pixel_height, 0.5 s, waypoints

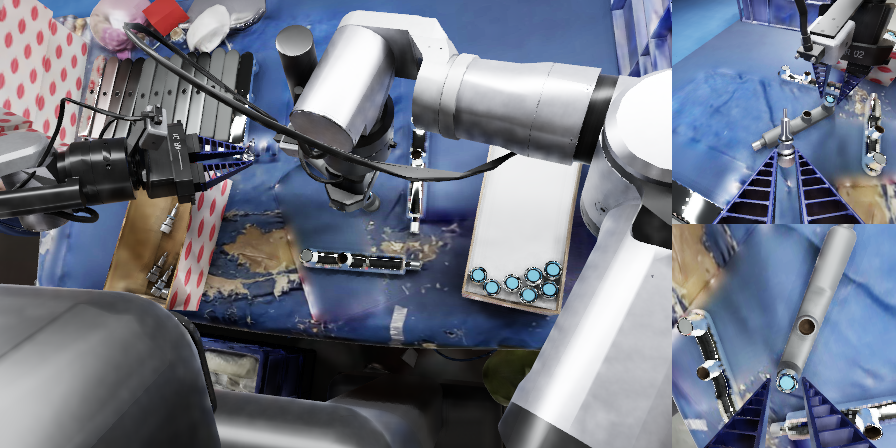R -157 660 204, -26 96 -8, 36 17 92, 33. L -321 591 254, 85 47 22, 28 -6 -96, 19. Camera 707, -28 93 22, 96 29 0

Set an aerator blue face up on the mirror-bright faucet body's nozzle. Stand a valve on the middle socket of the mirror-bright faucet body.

R349171092500502510501 L245157116500500500481
